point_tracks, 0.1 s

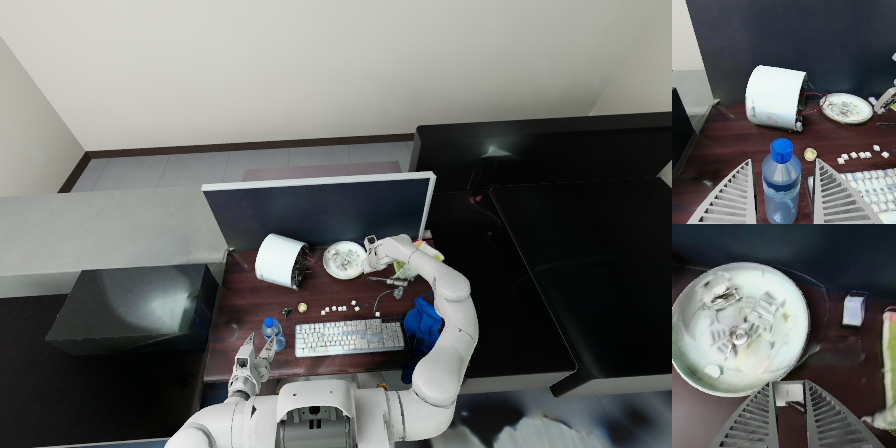R 141 195 1482, -10 30 95, 96 -23 18, 30. L -242 379 1106, 4 -34 94, 100 1 -4, 60. Camera 1339, -3 -65 -76
0: (373.3, 262.5, 1.369)
1: (362.4, 269.2, 1.478)
2: (373.0, 266.3, 1.487)
10: (253.1, 364.6, 0.993)
11: (275.1, 338.3, 1.104)
12: (251.1, 337.8, 1.108)

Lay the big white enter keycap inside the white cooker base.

0: (366.9, 257.6, 1.398)
1: (356.4, 261.5, 1.510)
2: (365.7, 258.9, 1.518)
10: (253.1, 364.6, 0.993)
11: (275.3, 338.3, 1.104)
12: (250.9, 337.8, 1.108)
